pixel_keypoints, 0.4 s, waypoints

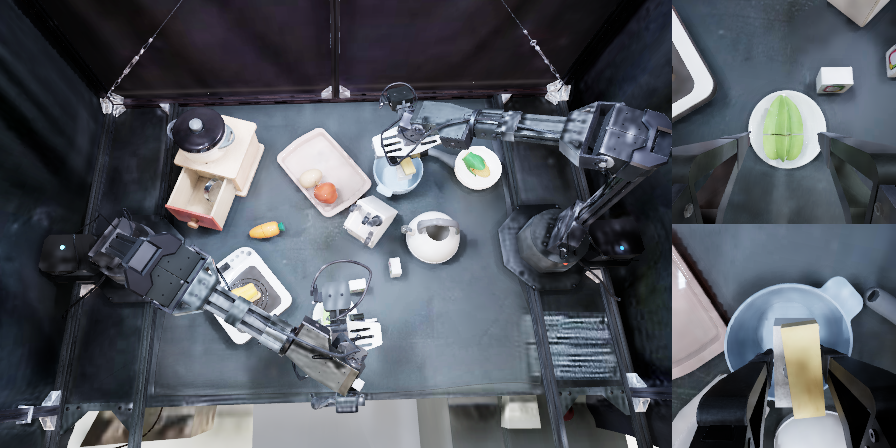R 150 -153 998, -3 17 98, 97 -23 7, 33. L -2 193 866, -9 -18 98, 99 -13 7, 53. Camera 974, 0 -34 -94

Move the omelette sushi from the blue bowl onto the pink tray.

R517348510507386507514378508 L505684500519639500480647500
